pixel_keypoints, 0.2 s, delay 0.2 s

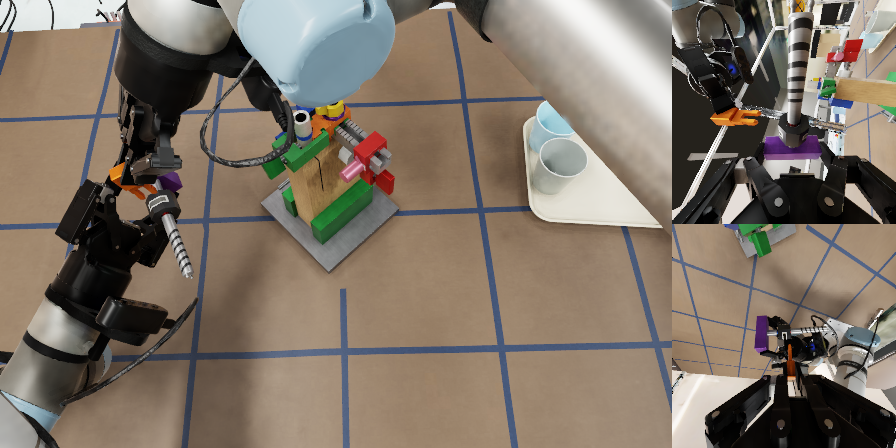R -203 -54 500, -47 58 66, 38 81 -44, 14. L -223 -57 604, 45 -89 11, 32 27 91, 81. Camera 809, -4 -41 -91

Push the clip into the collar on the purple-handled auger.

R327299544296419530301442545 L267563500332443471299416532
